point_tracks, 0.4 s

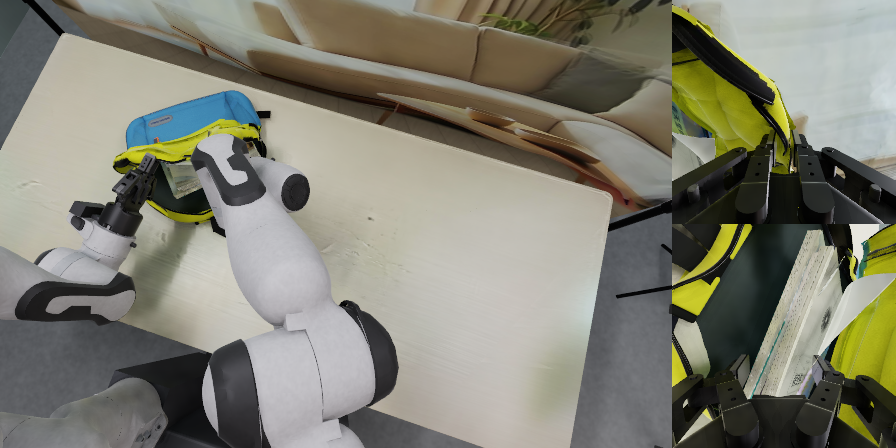R -263 -142 988, -58 -26 77, -57 -55 -61, 64. L -392 -127 846, 45 -89 2, 1 -2 -100, 15. Camera 1003, 0 -24 -97
0: (249.5, 174.2, 0.895)
1: (241.4, 177.0, 1.014)
2: (216.5, 155.2, 0.963)
10: (123.6, 214.4, 0.844)
11: (146.0, 162.3, 0.828)
12: (153.7, 165.1, 0.864)

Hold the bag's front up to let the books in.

0: (248.1, 174.6, 0.893)
1: (239.4, 177.7, 1.011)
2: (214.3, 155.9, 0.959)
10: (128.3, 215.7, 0.861)
11: (152.6, 165.6, 0.854)
12: (156.7, 167.1, 0.874)
